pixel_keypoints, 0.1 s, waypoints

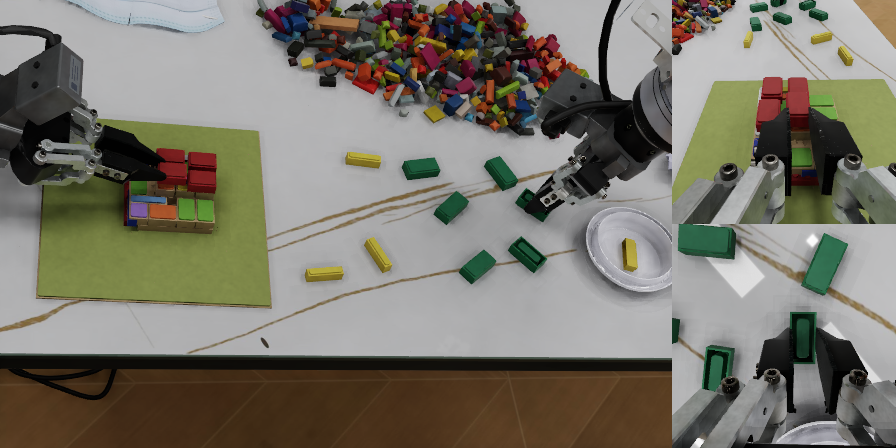R 188 -21 1142, -46 38 80, 56 -58 59, 16. L -152 -47 1018, 83 26 49, 8 82 -57, 15. Camera 854, 23 -58 -78

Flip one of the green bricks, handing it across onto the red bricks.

R782386500693479503706457497 L181352500318451496318383504
